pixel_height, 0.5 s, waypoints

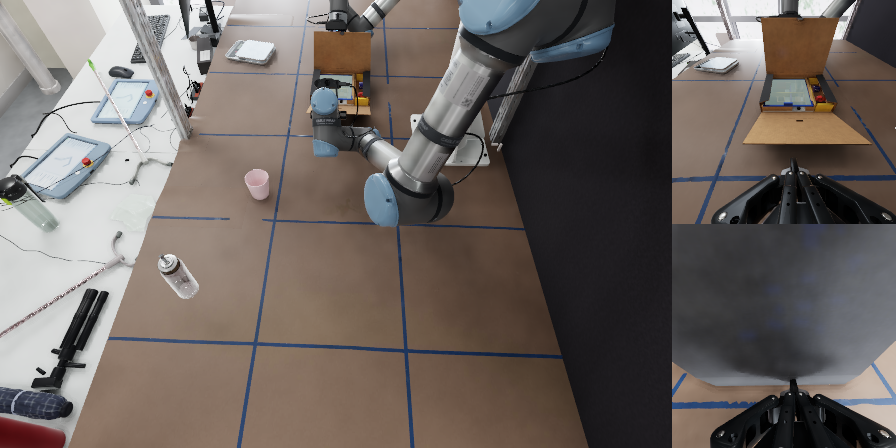R -4 981 1500, -4 75 -66, -100 0 6, 0. L -28 932 1122, 4 74 67, 100 0 -5, 0. Camera 1020, 0 82 57, 100 1 0

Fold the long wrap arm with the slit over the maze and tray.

R336069039500500500500 L330121071500500500499
